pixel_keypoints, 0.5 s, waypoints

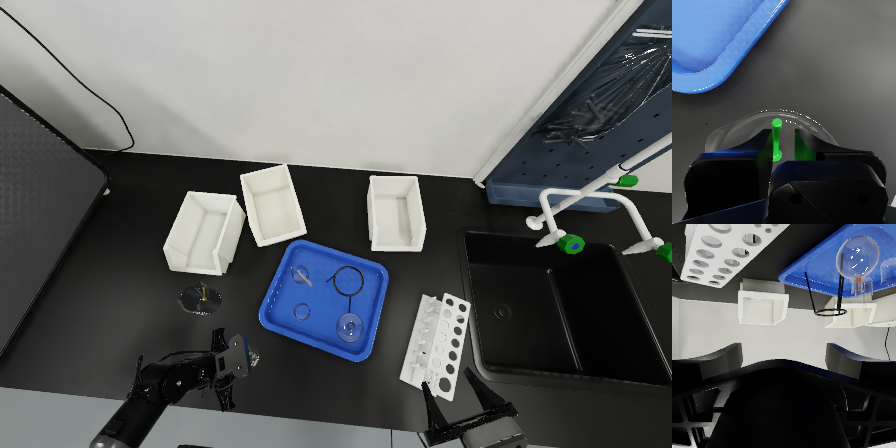R 215 304 473, -23 -61 76, -97 22 -12, 85. L -230 334 617, 35 29 89, 34 85 -41, 15. Camera 776, 1 -45 -89

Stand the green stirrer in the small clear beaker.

R656858500637724501585750499 L373713523412709520410683522
